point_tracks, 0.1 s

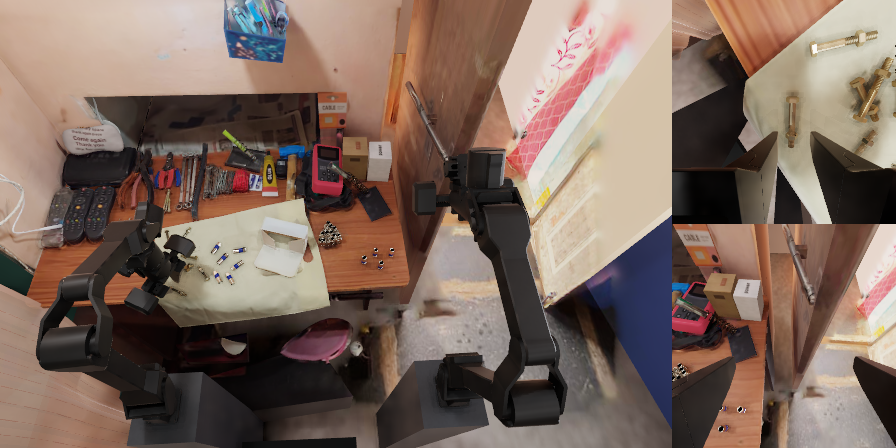R 238 -73 845, -3 -30 95, 100 -5 1, 86. L -392 147 981, 0 52 85, 39 -79 48, 23. Camera 962, 1 -52 -85
0: (471.1, 203.4, 0.731)
1: (425.6, 190.0, 0.845)
2: (476.6, 187.2, 0.846)
10: (153.8, 263.4, 0.878)
11: (177.8, 277.6, 0.991)
12: (167.3, 293.2, 0.970)

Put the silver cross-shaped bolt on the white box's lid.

0: (471.1, 203.4, 0.731)
1: (425.6, 189.9, 0.845)
2: (476.6, 187.2, 0.846)
10: (155.7, 265.6, 0.889)
11: (179.1, 279.4, 1.002)
12: (168.7, 294.9, 0.981)
